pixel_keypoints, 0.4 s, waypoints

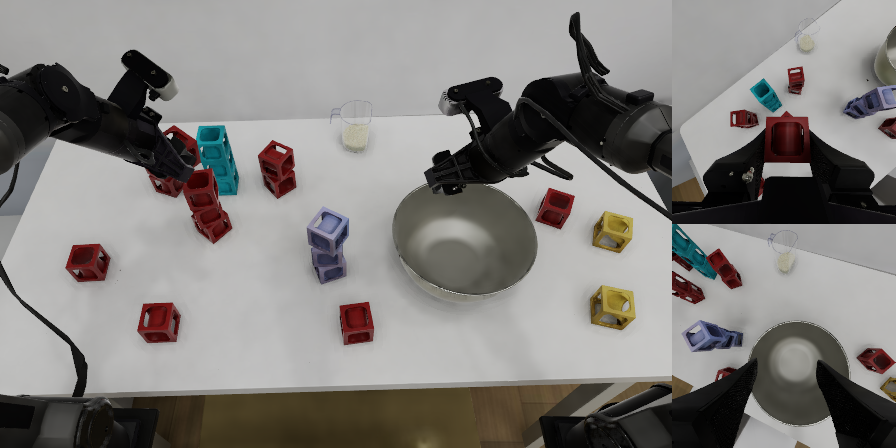R 170 -64 661, -21 21 95, 93 -27 27, 68. L -223 -99 668, 28 8 96, 79 55 -28, 45. Camera 695, -2 -59 -81

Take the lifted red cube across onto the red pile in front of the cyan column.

R682391511606438518662415509 L265364518343412511325392506
